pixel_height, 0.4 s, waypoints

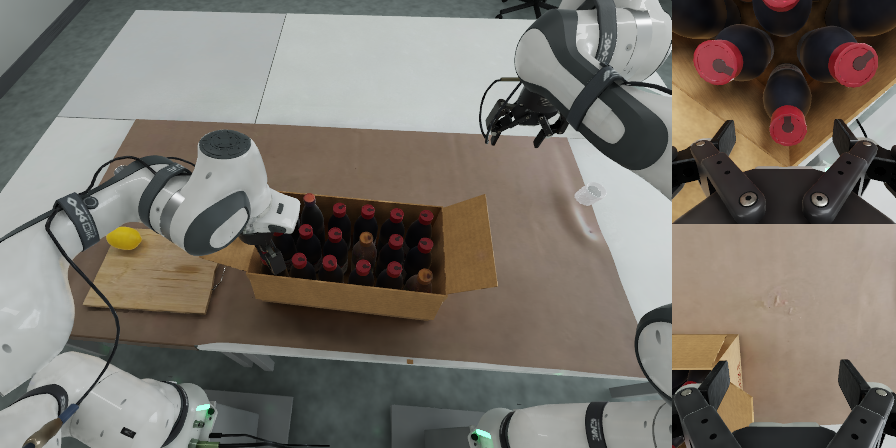R 383 539 532, 1 100 0, 99 -1 -11, 88. L -165 673 330, -3 100 -1, 58 1 -82, 88. Camera 871, -1 85 52, 100 1 0

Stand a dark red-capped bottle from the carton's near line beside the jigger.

L267257198501501497500
